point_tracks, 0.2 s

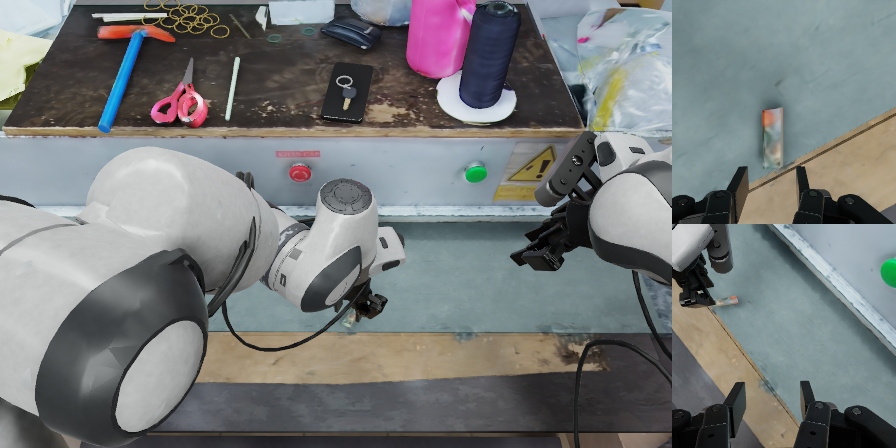R 284 34 770, -35 31 88, 62 -63 47, 44. L 25 160 962, 4 56 82, 88 38 -30, 40. Camera 933, 0 -59 -80
0: (590.8, 221.3, 0.664)
1: (517.6, 261.2, 0.755)
2: (536.8, 232.8, 0.785)
10: (348.2, 279.2, 0.863)
11: (363.6, 316.9, 0.953)
12: (335.2, 303.2, 0.971)

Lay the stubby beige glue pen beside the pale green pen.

0: (590.7, 221.3, 0.664)
1: (517.5, 260.9, 0.755)
2: (536.6, 232.9, 0.785)
10: (352.6, 273.9, 0.878)
11: (367.7, 310.0, 0.970)
12: (339.6, 297.1, 0.986)
